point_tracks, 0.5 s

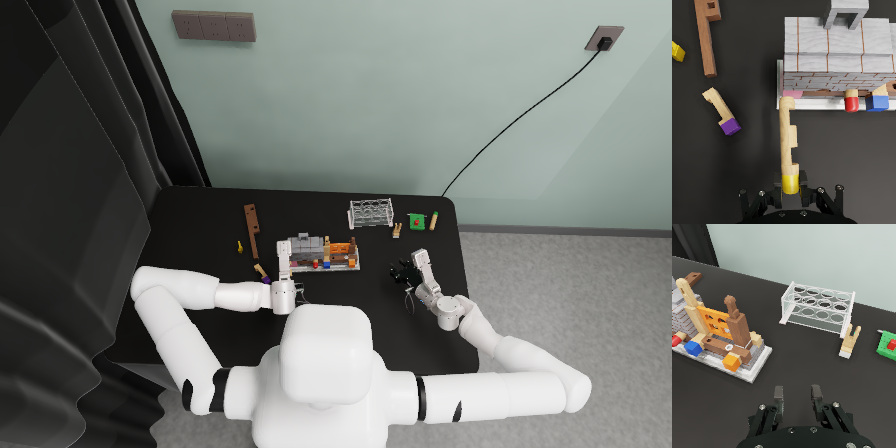R 204 135 1303, -44 -46 77, 88 -38 27, 29. L -151 203 1288, -5 3 100, 100 -8 5, 17. Camera 1309, 3 -53 -85
0: (419.6, 286.2, 1.210)
1: (391.5, 268.1, 1.296)
2: (404.0, 262.0, 1.309)
10: (287.1, 291.4, 1.168)
11: (295.5, 285.7, 1.289)
12: (284.1, 286.7, 1.287)

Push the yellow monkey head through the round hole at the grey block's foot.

0: (419.6, 286.1, 1.210)
1: (391.4, 268.1, 1.296)
2: (404.1, 261.9, 1.309)
10: (297.9, 291.0, 1.198)
11: (303.1, 286.0, 1.318)
12: (297.1, 286.4, 1.318)
